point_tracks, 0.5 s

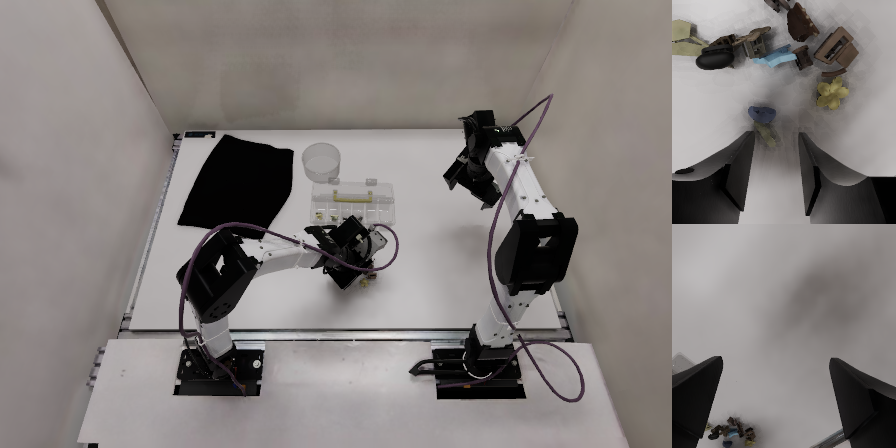R 344 -78 968, 30 23 93, 71 59 -37, 86. L 20 137 1009, 32 27 91, 61 67 -41, 38. Camera 954, -1 -52 -85
0: (471.2, 177.9, 0.857)
1: (452.5, 182.6, 0.988)
2: (487.3, 205.6, 0.949)
10: (328.5, 267.8, 0.900)
11: (350.3, 282.9, 0.997)
12: (337.0, 267.3, 1.021)

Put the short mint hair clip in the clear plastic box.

0: (471.2, 178.0, 0.857)
1: (452.5, 182.6, 0.988)
2: (487.3, 205.6, 0.948)
10: (329.3, 268.9, 0.909)
11: (350.0, 284.7, 1.006)
12: (336.6, 268.9, 1.030)
